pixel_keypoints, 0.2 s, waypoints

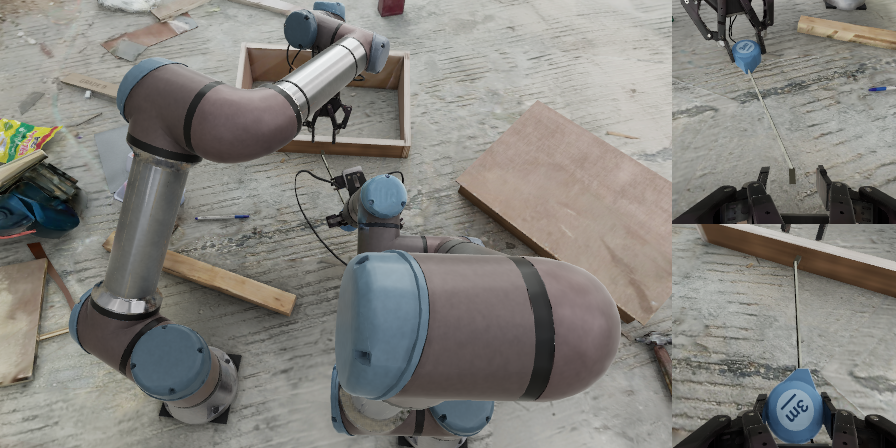R 32 -12 1005, -17 12 98, 94 -29 20, 54. L -34 -226 1099, -6 88 47, -100 -7 1, 49. Camera 920, 3 -53 -85

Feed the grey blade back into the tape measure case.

R524481500507496504520490496 L490316519479382518496384518
